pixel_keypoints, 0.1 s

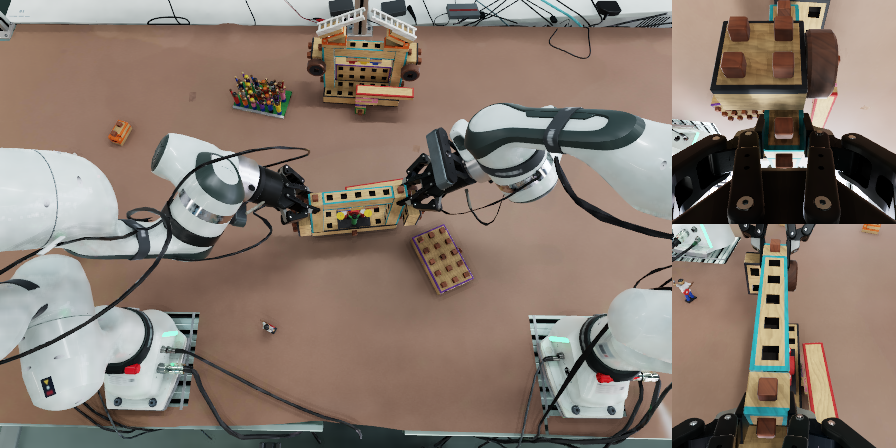R 151 -66 933, -70 32 64, -11 -93 34, 32. L -51 -47 915, 70 21 69, -11 -92 39, 32. Camera 1044, -1 -33 -95

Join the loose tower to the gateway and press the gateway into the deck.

R611426505566461510565449498 L438443493480459488481471502
